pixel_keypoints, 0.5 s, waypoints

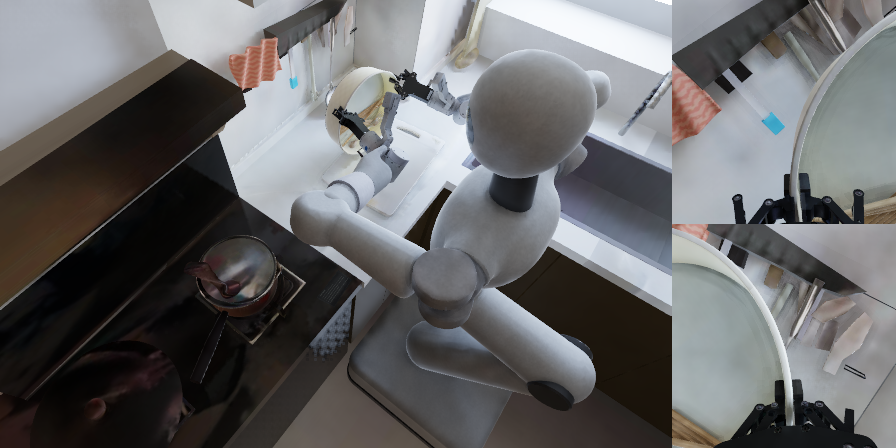R 186 -471 1322, -90 -44 1, 44 -90 -1, 6. L 19 -340 1222, -52 -71 47, 71 -6 70, 4. Camera 1105, 0 -54 -84

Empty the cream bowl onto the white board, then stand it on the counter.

R589313509557287498560280497 L530377510509334496507334500
